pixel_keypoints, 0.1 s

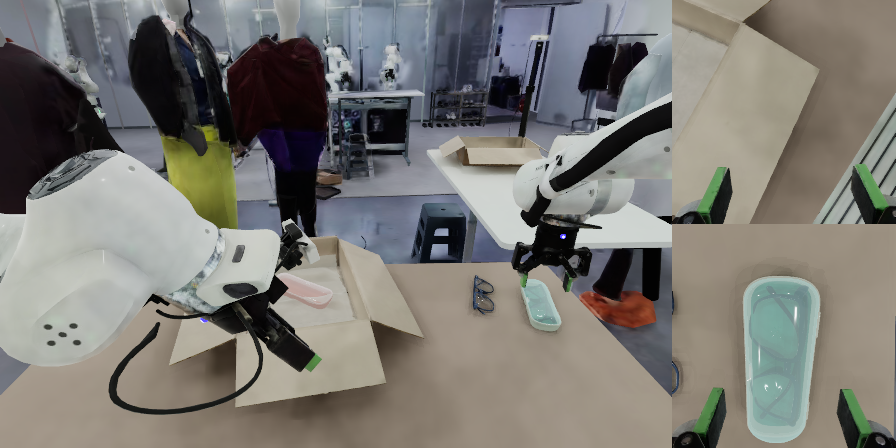R 469 143 833, 4 91 42, 97 8 -25, 83. L -54 167 511, 46 61 64, 59 33 -74, 83. Camera 558, -3 -90 -43

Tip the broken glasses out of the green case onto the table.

R716527503679592504731601502 L408620500482714500444650500
